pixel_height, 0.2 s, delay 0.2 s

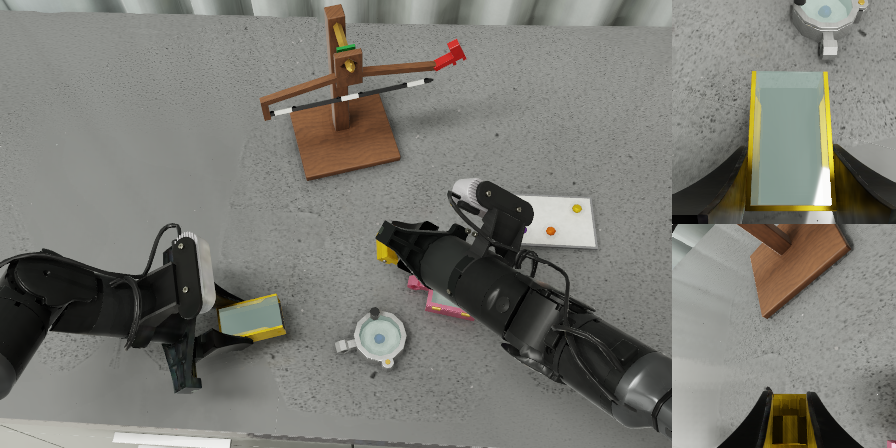R 50 615 307, -49 55 67, 72 70 -5, 16. L -142 653 225, 65 75 13, 21 -2 -98, 40. Camera 715, -4 88 47, 100 4 0

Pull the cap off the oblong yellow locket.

R428189067494521433484 L219311036499497508460
